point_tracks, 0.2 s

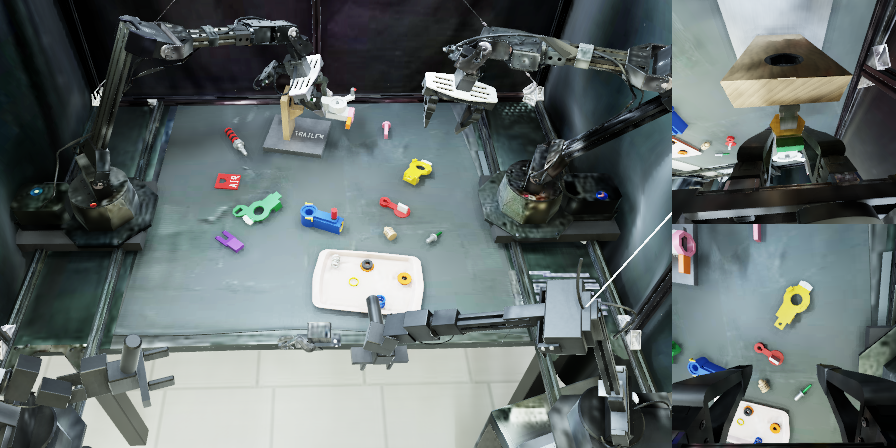R 227 -214 1244, -24 55 80, 97 19 16, 60. L -37 -286 1434, 31 64 70, 20 -76 61, 25. Camera 1017, 0 -65 -76
0: (467.2, 80.4, 1.148)
1: (425.5, 118.6, 1.237)
2: (461.2, 126.8, 1.250)
10: (303.8, 65.5, 1.349)
11: (322.9, 100.6, 1.447)
12: (318.8, 112.5, 1.420)

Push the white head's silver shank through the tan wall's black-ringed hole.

0: (467.1, 80.4, 1.148)
1: (425.6, 118.6, 1.238)
2: (461.2, 126.8, 1.250)
10: (302.3, 66.9, 1.351)
11: (320.7, 105.0, 1.441)
12: (318.9, 110.3, 1.429)
